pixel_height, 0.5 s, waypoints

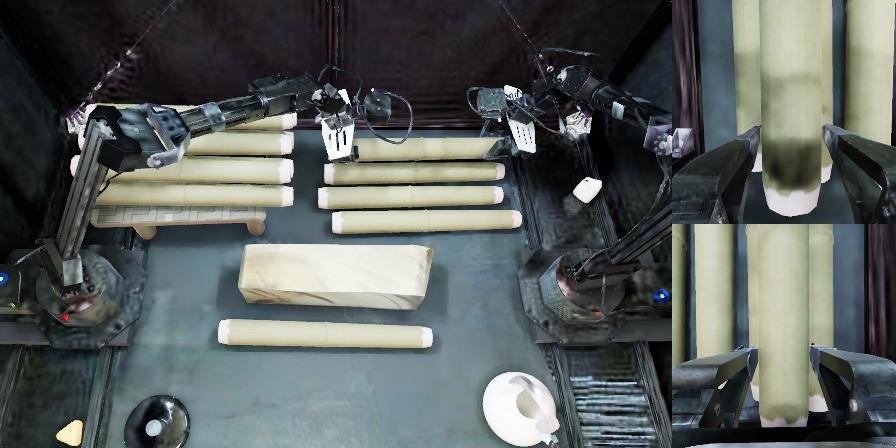R 337 863 616, -42 91 2, -2 -4 100, 42. L 55 869 608, 41 91 7, 5 6 -100, 47. Camera 959, 2 90 44, 100 -2 0

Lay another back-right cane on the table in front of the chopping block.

R489193158506502500486 L338191158506502499482
